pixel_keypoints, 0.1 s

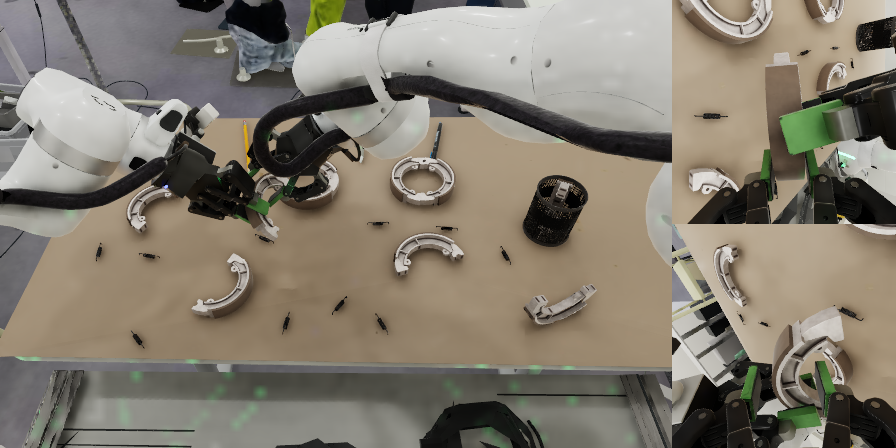R -123 -59 820, -70 51 50, 70 65 31, 46. L -128 -19 802, 76 44 48, 65 -39 -66, 26. Camera 705, -2 -66 -75

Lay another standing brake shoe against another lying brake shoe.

R474384501419439508431455493 L354428500425478511417486490
